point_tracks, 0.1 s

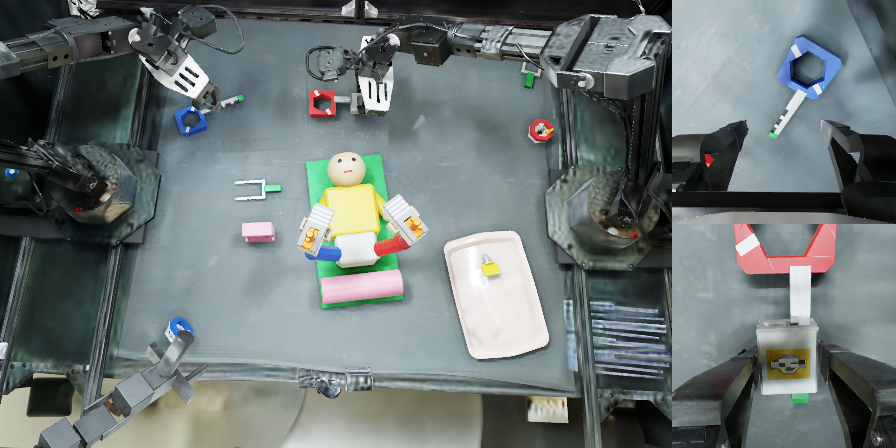R 51 -243 992, -26 27 93, -1 -96 28, 35. L -254 -243 938, 30 16 94, -74 -58 33, 71. Camera 909, 1 -28 -96
0: (382.1, 69.5, 0.880)
1: (361.8, 115.4, 0.984)
2: (361.3, 90.9, 0.999)
10: (162.9, 67.2, 0.825)
11: (187.1, 84.7, 0.953)
12: (218.2, 108.2, 0.923)

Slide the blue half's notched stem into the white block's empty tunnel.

0: (384.0, 65.2, 0.881)
1: (362.8, 103.0, 0.990)
2: (362.8, 94.1, 0.995)
10: (156.1, 75.8, 0.831)
11: (181.6, 89.9, 0.958)
12: (206.3, 120.9, 0.931)
